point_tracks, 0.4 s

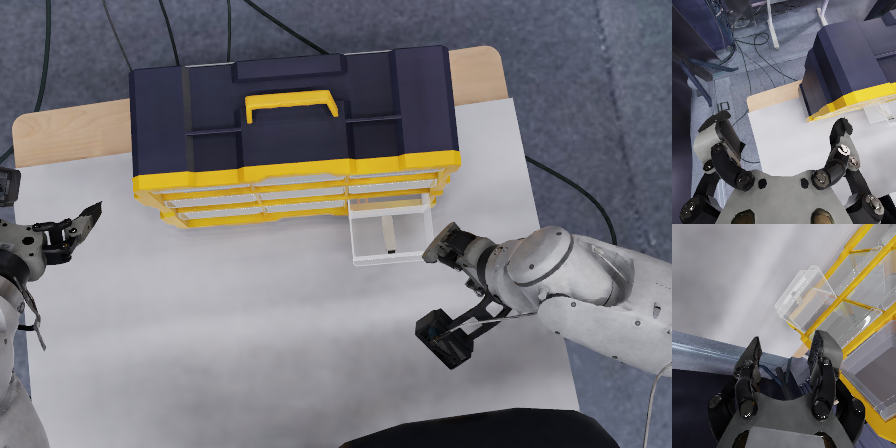R 151 49 1085, -34 -2 94, -69 -67 -27, 67. L -340 -32 970, 11 -69 72, 99 15 -1, 120. Camera 1275, 0 -16 -99
0: (501.0, 268.7, 0.972)
1: (474.4, 283.6, 1.096)
2: (430.5, 239.5, 1.073)
10: (1.6, 271.9, 0.884)
11: (102.6, 205.5, 0.969)
12: (-16.4, 187.3, 0.970)

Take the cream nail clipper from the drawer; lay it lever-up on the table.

0: (465.4, 259.8, 0.976)
1: (456.2, 267.9, 1.100)
2: (406.1, 243.9, 1.085)
